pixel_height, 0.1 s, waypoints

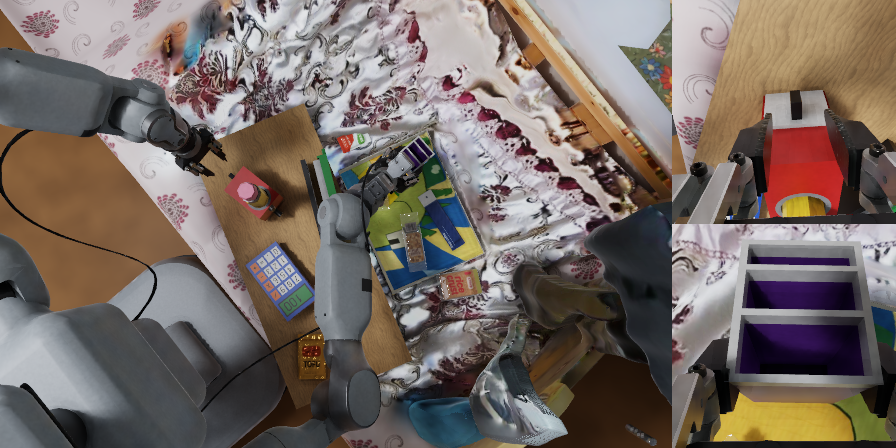R 165 1308 220, 56 67 49, 65 1 -76, 57. L -272 1192 182, 25 95 -19, 63 0 78, 34. Camera 1390, -1 100 5, 100 1 0

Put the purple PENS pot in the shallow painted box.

R412159068500500500458 L218167198500500500499
